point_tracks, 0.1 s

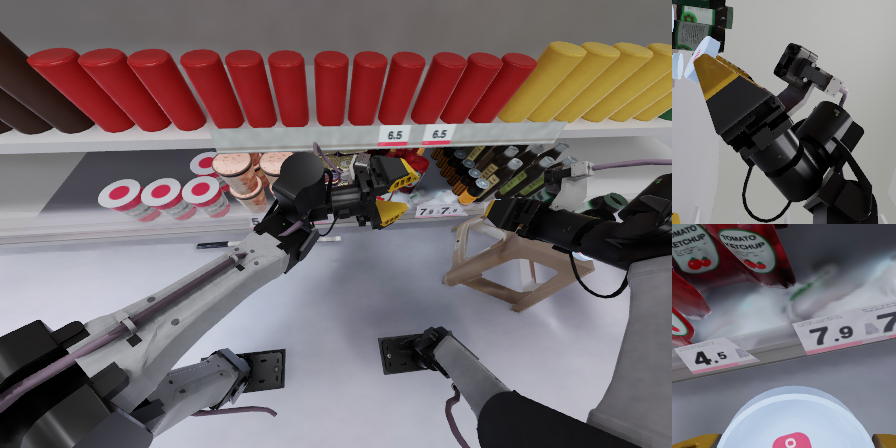R 355 -30 403, -17 -37 91, 96 15 24, 46. L 123 -55 336, 99 -14 4, -5 -59 -81, 69. Camera 572, 4 -48 -87
0: (577.2, 232.9, 0.293)
1: (490.2, 207.4, 0.395)
2: (513.1, 212.5, 0.411)
10: (338.5, 202.3, 0.332)
11: (411.6, 172.9, 0.300)
12: (399.4, 209.4, 0.372)

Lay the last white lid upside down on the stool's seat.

0: (600.5, 228.8, 0.291)
1: (510.7, 214.1, 0.406)
2: (532.1, 220.1, 0.411)
10: (329.6, 206.1, 0.338)
11: (400.3, 178.6, 0.309)
12: (389.9, 214.1, 0.380)
